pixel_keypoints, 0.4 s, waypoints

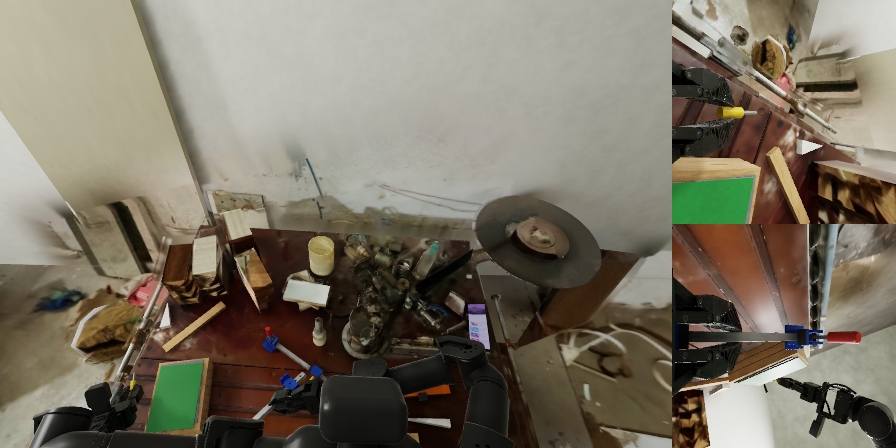R -192 546 1046, -92 29 26, -37 -85 -37, 12. L -645 521 1095, -26 -11 96, 94 -24 23, 14. Camera 1226, 1 -68 -74

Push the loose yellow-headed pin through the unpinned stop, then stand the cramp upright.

R473759500439771498436765502 L280735458310713463303713471
